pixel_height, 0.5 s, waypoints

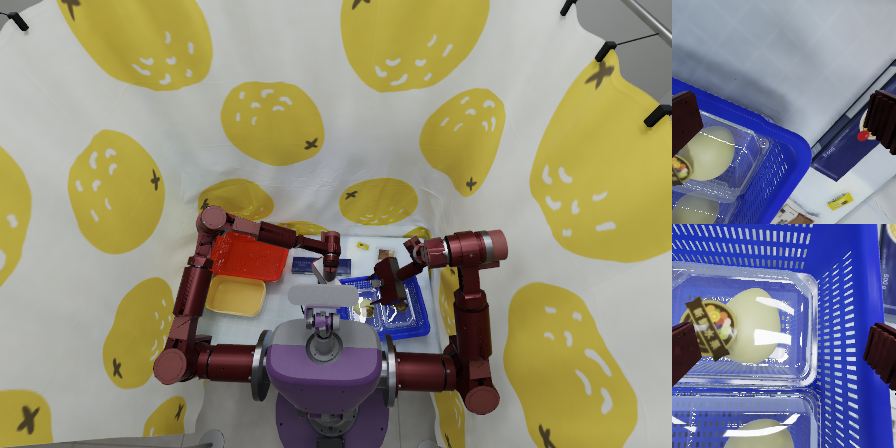R 129 1172 433, -53 85 -1, -14 -7 99, 92. L -46 1147 423, -7 100 3, -56 -7 83, 92. Camera 1310, -1 84 54, 100 1 0

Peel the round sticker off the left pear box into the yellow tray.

L351297161494485479500
